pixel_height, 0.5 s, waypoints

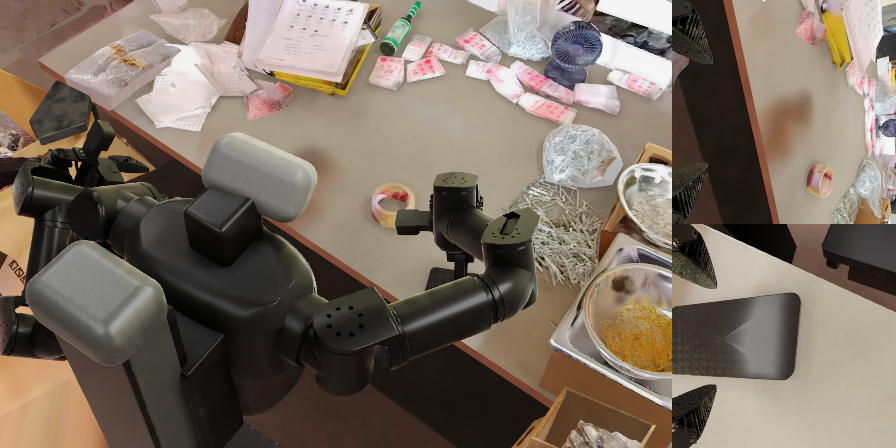R 278 1479 1055, 17 99 -3, 18 0 98, 92. L -379 1355 1226, 70 58 42, 53 -1 -85, 92. Camera 1517, 0 77 64, 100 0 0

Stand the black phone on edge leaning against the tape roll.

R467292003500497500501
